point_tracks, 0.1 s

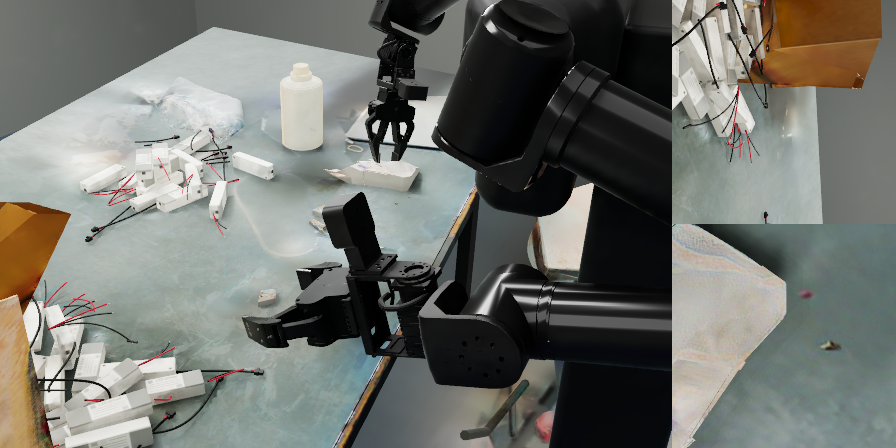R 104 -140 1685, -9 96 26, -96 -1 -29, 33. L -85 92 964, -83 1 56, 50 -42 76, 107. Camera 753, 0 -87 -49
0: (392.5, 99.1, 1.653)
1: (398.0, 157.3, 1.692)
2: (374.0, 156.3, 1.677)
10: (349.2, 306.0, 0.897)
11: (293.9, 276.5, 1.013)
12: (232.7, 328.7, 0.916)

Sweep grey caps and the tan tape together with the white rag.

0: (392.2, 99.7, 1.653)
1: (390.4, 157.4, 1.688)
2: (381.4, 157.1, 1.682)
